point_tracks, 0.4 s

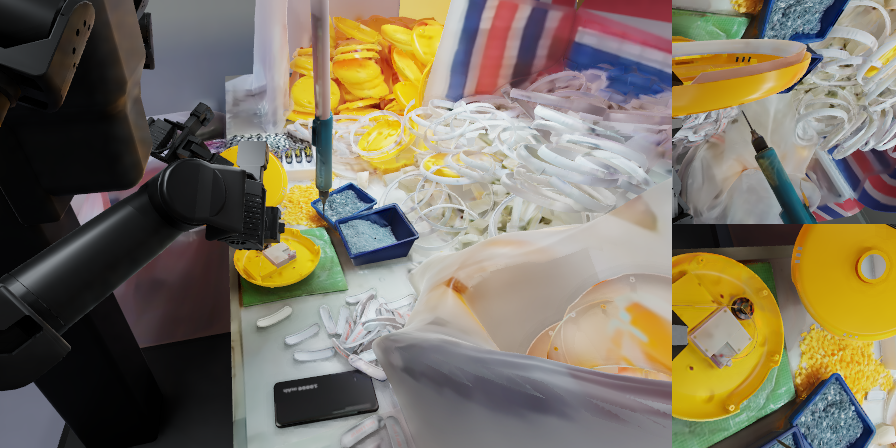R -132 22 758, 2 21 98, 100 1 -2, 0. L -258 -132 945, 89 40 -23, -8 -35 -93, 18. Camera 613, -1 -81 -59
0: (253.4, 222.3, 0.641)
1: (261.9, 235.6, 0.758)
2: (272.3, 235.7, 0.758)
10: (187.5, 150.6, 0.972)
11: (225.1, 164.7, 0.928)
12: (230.4, 172.3, 0.963)

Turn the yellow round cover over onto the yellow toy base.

0: (253.2, 222.3, 0.641)
1: (261.9, 235.5, 0.758)
2: (272.3, 235.6, 0.758)
10: (196.0, 167.5, 0.939)
11: (236.8, 179.3, 0.896)
12: (238.9, 185.3, 0.912)
